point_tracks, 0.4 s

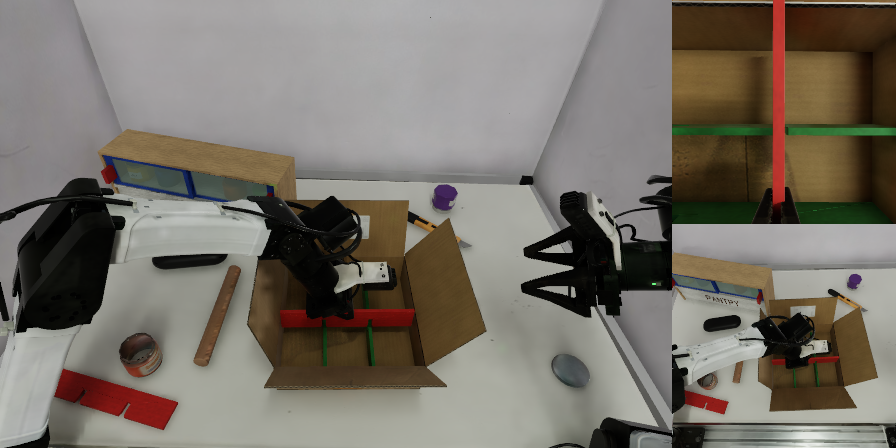R 260 59 545, -85 8 52, -36 62 -70, 63. L 21 155 719, 44 66 61, 2 67 -74, 5. Camera 678, 2 -74 -67
0: (646.3, 266.3, 0.483)
1: (534.2, 248.1, 0.574)
2: (532.4, 292.4, 0.516)
10: (315.4, 272.8, 0.645)
11: (348.2, 319.5, 0.709)
12: (347.5, 307.4, 0.728)

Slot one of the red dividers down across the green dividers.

0: (646.2, 266.3, 0.483)
1: (534.1, 248.0, 0.574)
2: (532.4, 292.4, 0.516)
10: (316.1, 275.9, 0.652)
11: (348.5, 320.5, 0.718)
12: (347.9, 311.0, 0.732)
